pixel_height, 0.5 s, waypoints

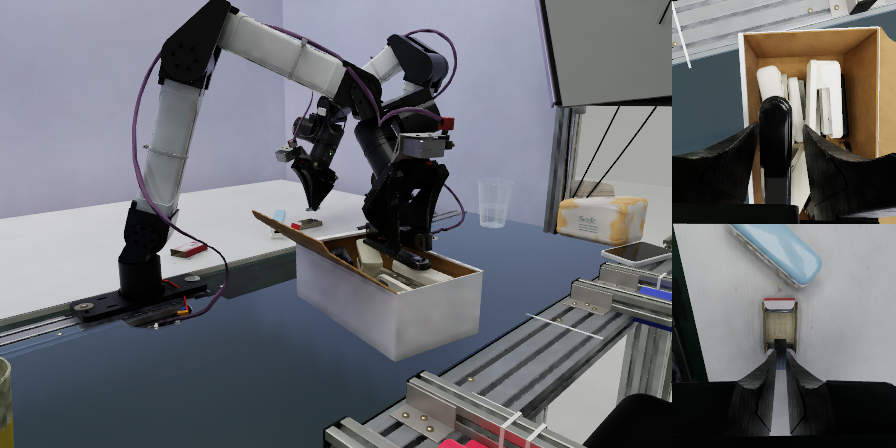R -58 276 1254, -40 85 -34, -64 1 77, 11. L 111 215 722, 35 68 -64, -87 -1 -49, 46. Camera 331, 0 25 97, 100 0 0

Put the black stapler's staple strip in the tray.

R308210040513500483489 L411241116500500500501
